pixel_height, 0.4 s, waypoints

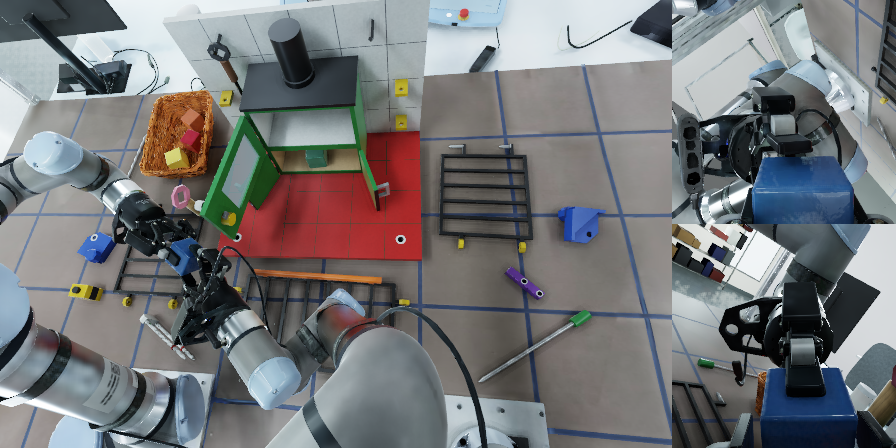R -395 626 205, -68 11 73, 56 -56 61, 64. L -405 627 217, 76 11 -64, 30 81 50, 50. Camera 895, -15 91 38, 99 16 0

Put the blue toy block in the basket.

R209288277500500500500 L186256268500500500459
